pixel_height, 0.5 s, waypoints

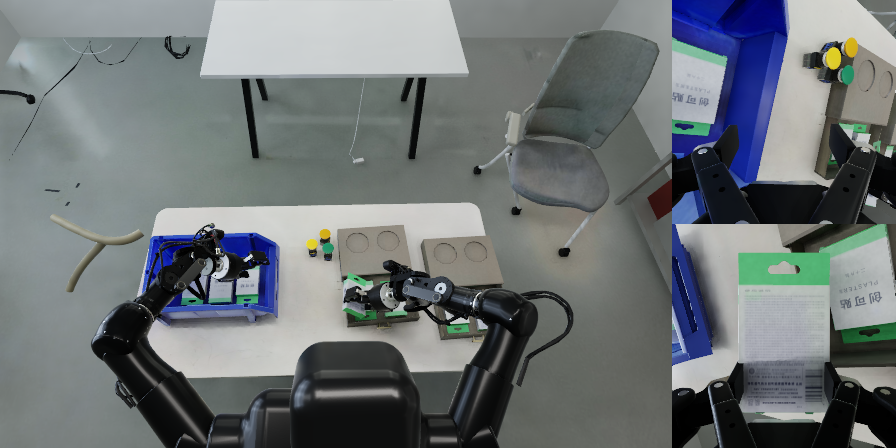R 72 1136 367, -54 83 13, 81 56 -17, 66. L -219 1085 457, 47 83 31, 80 -54 26, 80. Camera 1275, 1 87 49, 100 -1 0

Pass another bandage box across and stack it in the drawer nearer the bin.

R364302096519485456496 L247266128510516546499
